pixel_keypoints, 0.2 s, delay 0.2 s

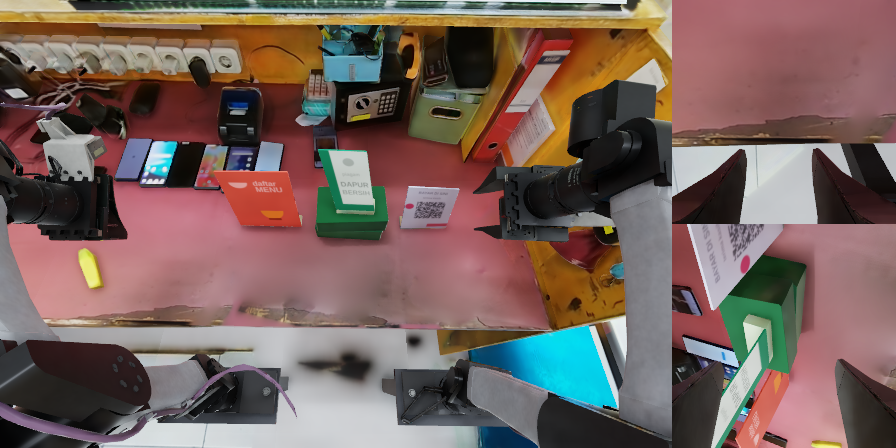R 249 -24 496, -2 14 99, -3 99 -14, 60. L -388 12 510, 0 4 100, 100 1 0, 34. Camera 694, 1 -45 -89

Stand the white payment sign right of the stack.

R698457486646443488648517491 L208509499294511500259510499
